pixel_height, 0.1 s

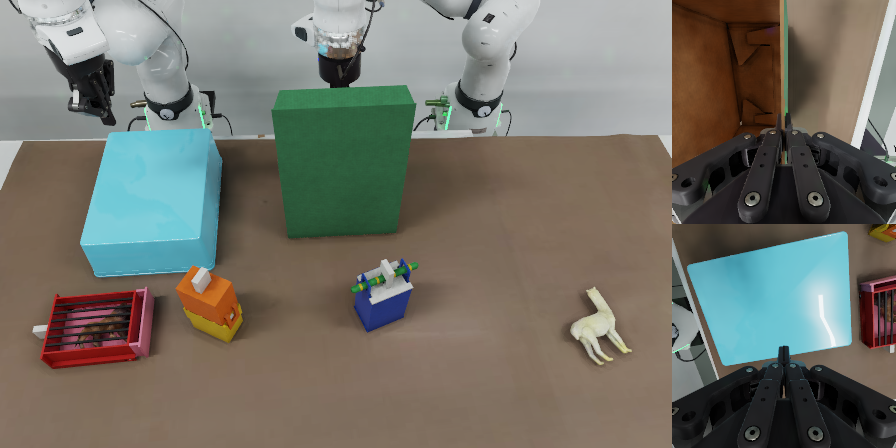R -387 602 660, 1 100 0, -10 0 -99, 1. L 20 679 740, 3 100 -5, -6 6 100, 4. Camera 889, 2 81 59, 100 -2 0

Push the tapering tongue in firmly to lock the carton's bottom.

R108119287500500500499 L338124211500500502496
